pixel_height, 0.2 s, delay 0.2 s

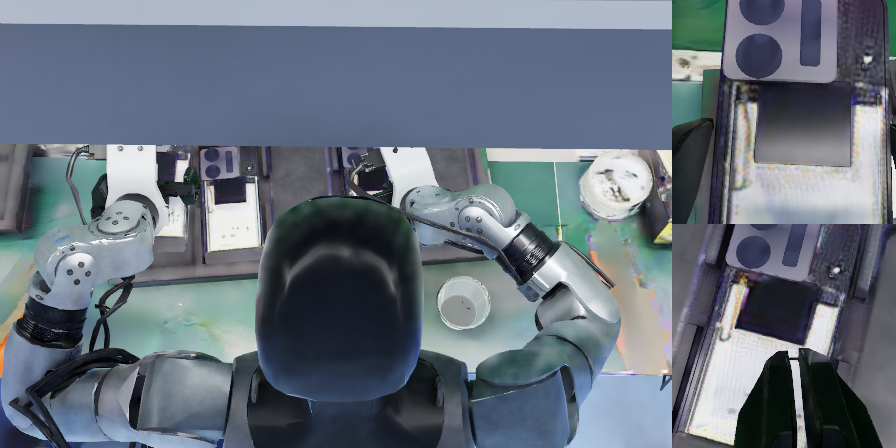R 70 982 405, -25 80 54, 94 7 33, 3. L -207 882 384, 1 67 74, 100 0 -2, 77. Camera 1044, 0 94 34, 100 0 0

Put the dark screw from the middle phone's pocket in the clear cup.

R437242073494471491497 L156173162500500500490
